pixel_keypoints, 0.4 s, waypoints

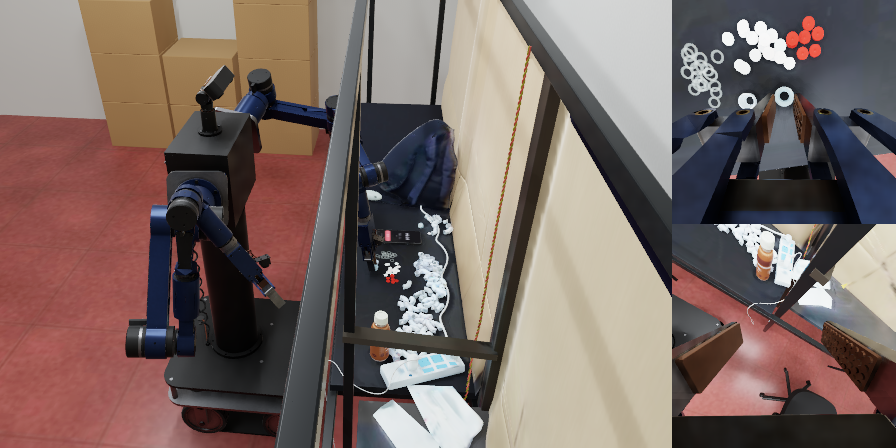R -143 181 1423, 55 72 43, 38 24 -89, 75. L 122 135 1981, 18 84 52, -24 55 -80, 19. Camera 1264, 0 -83 -56

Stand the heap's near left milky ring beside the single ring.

R411560500435602500447622500 L531521504534572501537558506
